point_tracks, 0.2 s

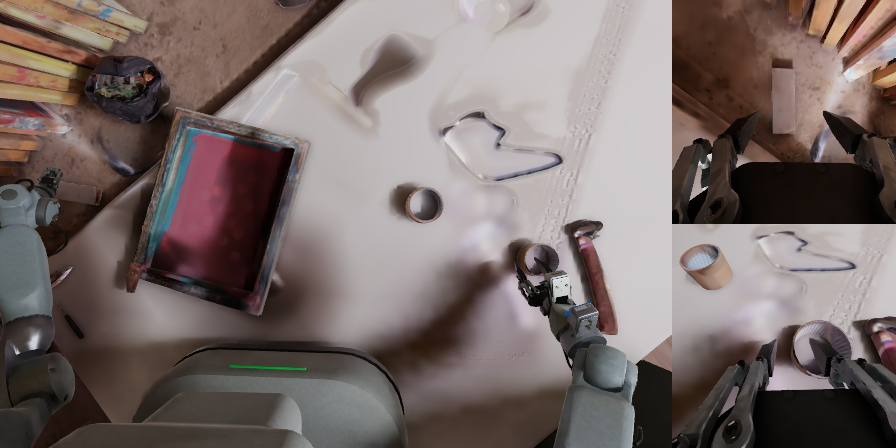R 456 95 992, -11 -59 80, 96 -26 -6, 47. L -730 -86 1099, -31 -19 93, 16 -98 -14, 87. Camera 1147, -7 -4 -100
0: (553.2, 300.8, 0.896)
1: (512.8, 267.3, 0.994)
2: (540.8, 260.1, 0.990)
10: (44.7, 197.2, 0.987)
11: (61.4, 171.4, 1.091)
12: (58.8, 211.4, 1.106)

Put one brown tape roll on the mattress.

0: (550.8, 300.3, 0.904)
1: (511.1, 267.0, 1.002)
2: (538.3, 260.1, 0.998)
10: (44.8, 197.3, 0.987)
11: (61.5, 171.4, 1.091)
12: (58.9, 211.3, 1.106)
